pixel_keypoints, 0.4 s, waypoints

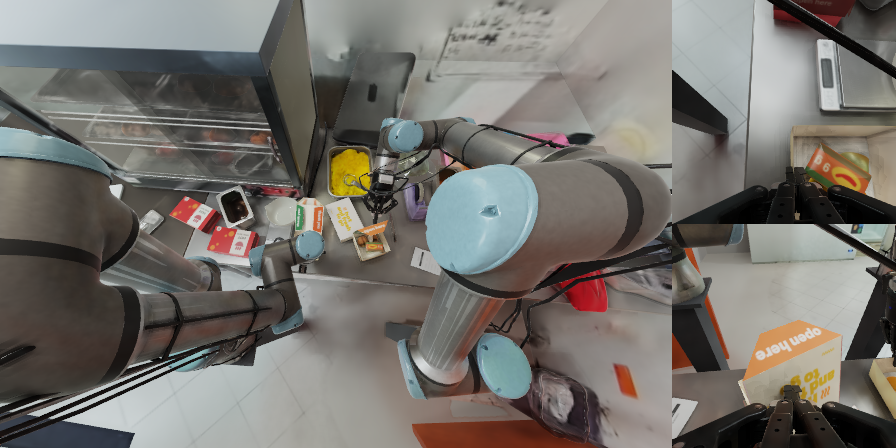R 139 -14 745, -13 94 32, -98 -17 10, 1. L -129 134 837, -21 26 94, 11 -95 28, 3. Camera 866, -3 -40 -92

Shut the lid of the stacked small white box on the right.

R551482543546529541543528539 L466533389465539403464543407
